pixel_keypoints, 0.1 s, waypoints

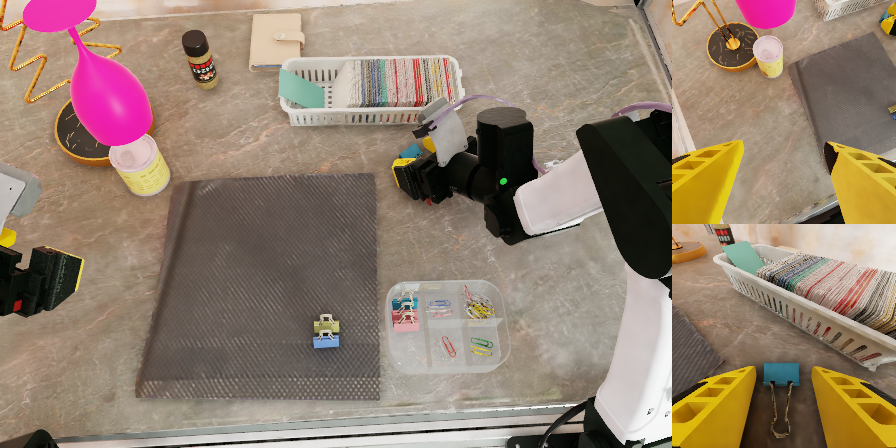R 120 -104 824, -55 -35 75, 76 -58 29, 54. L -322 30 591, 23 -11 97, 93 33 -18, 80. Camera 703, -1 -45 -89

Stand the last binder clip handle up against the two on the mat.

R637434500562416501595378498 L119574501244568500165519502
